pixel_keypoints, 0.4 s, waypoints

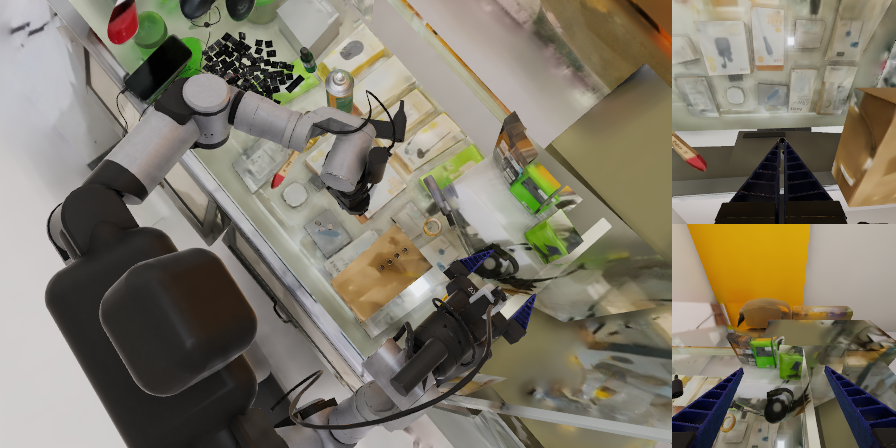R 309 91 1096, 73 -59 36, 67 73 -16, 103. L 16 -42 1364, 1 27 96, 66 72 -21, 7. Camera 1379, 0 -20 -98

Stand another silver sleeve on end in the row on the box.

R630641500648536500699617500 L498502458521527455518515457
